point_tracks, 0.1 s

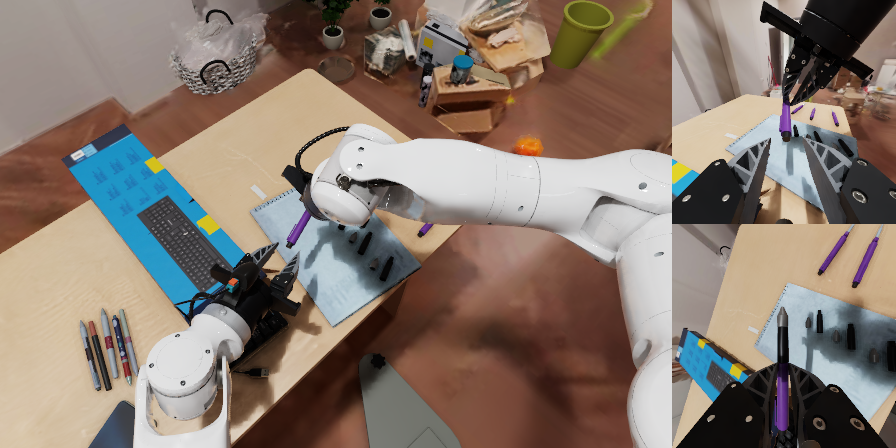R -42 -25 740, -25 10 96, 82 54 16, 14. L -85 47 714, 42 -59 69, 90 37 -22, 36. Camera 763, 0 -53 -85
0: (327.9, 198.5, 0.624)
1: (303.3, 204.0, 0.737)
2: (319.5, 214.7, 0.742)
10: (243.7, 304.5, 0.631)
11: (299.4, 259.1, 0.708)
12: (270.1, 246.1, 0.720)

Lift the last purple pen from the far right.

0: (315.9, 217.8, 0.606)
1: (294.9, 222.6, 0.720)
2: (305.0, 228.9, 0.723)
10: (243.7, 304.4, 0.631)
11: (299.5, 259.1, 0.708)
12: (269.9, 246.0, 0.720)
